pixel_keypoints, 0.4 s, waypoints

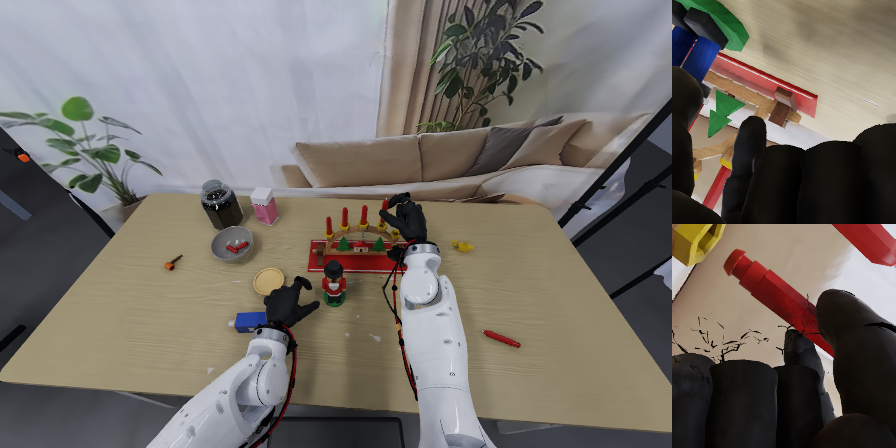R 133 -45 695, -79 -55 28, -61 61 -51, 13, tips 15 -138 198, 21 -148 187, -4 -128 129, 4 -129 100, 23 -132 101. L -68 197 701, 81 1 59, -41 -70 58, 33, tips -18 138 197, -6 174 189, -21 138 96, -6 135 87, 10 128 81. Camera 708, -1 -67 -74

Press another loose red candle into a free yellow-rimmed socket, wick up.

R588512501551472496547478506t500500500i500500500 L437620524476599516482619522l500500500
